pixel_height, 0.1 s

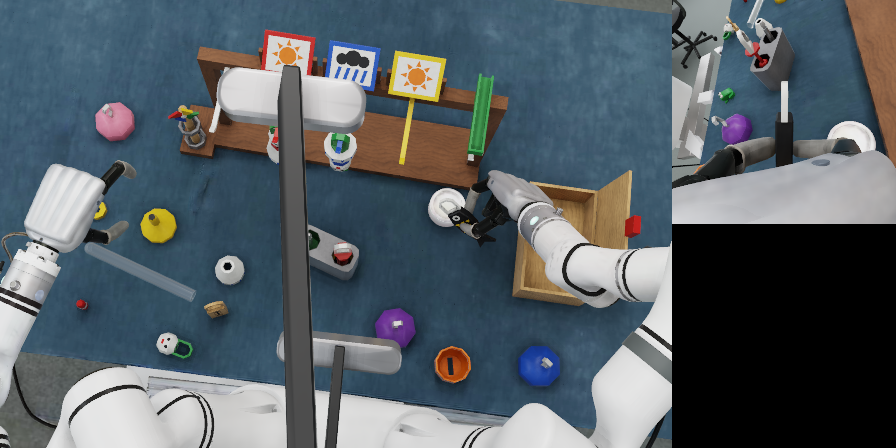R 196 1229 335, -72 66 -19, 16 42 89, 13, tips 0 97 120, -16 110 148, -14 79 81, -30 80 71, -46 83 61. L -294 1114 335, 62 73 27, 20 -48 85, 62, tips 3 79 136, 19 135 150, 18 80 81, 34 81 71, 54 79 71. Camera 1354, 0 97 26, 100 0 0

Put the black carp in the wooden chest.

R482228116497509482487t500500500 L124201240500500500499t500500500i500501500
